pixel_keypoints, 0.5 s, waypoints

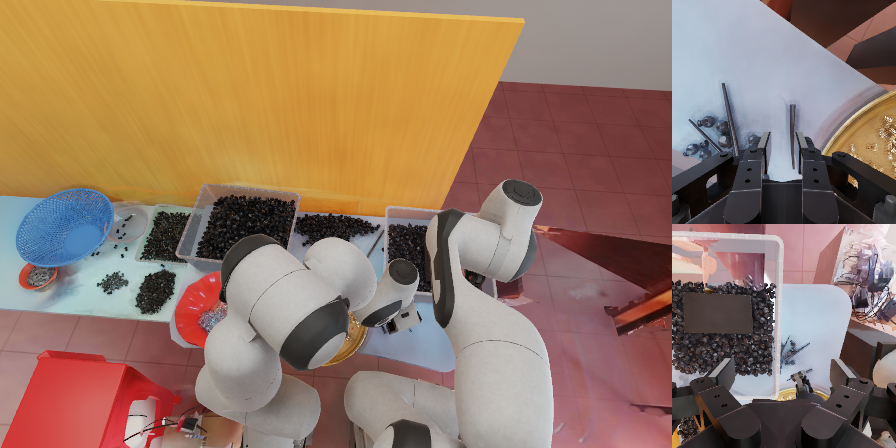R 317 113 939, -3 52 86, -7 85 -52, 85. L 154 284 1136, 0 54 84, -93 30 -19, 22. Camera 1178, 1 -52 -86

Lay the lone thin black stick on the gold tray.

R643534499624539499628596499 L552630528539651527552643528
